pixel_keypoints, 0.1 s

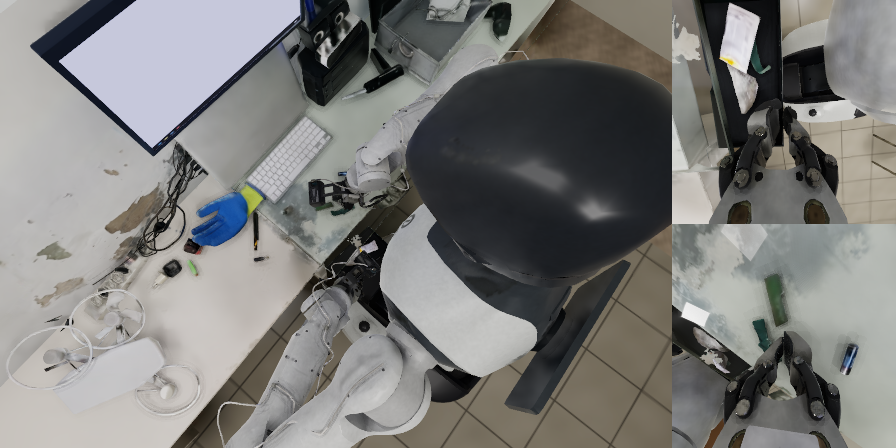R 13 -68 996, -31 28 91, -8 -96 27, 0. L 66 165 993, 38 -20 90, 69 71 -14, 2. Camera 983, 0 -22 -98

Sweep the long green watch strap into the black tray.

R520451500506477501505468501 L510601502526580502523576501
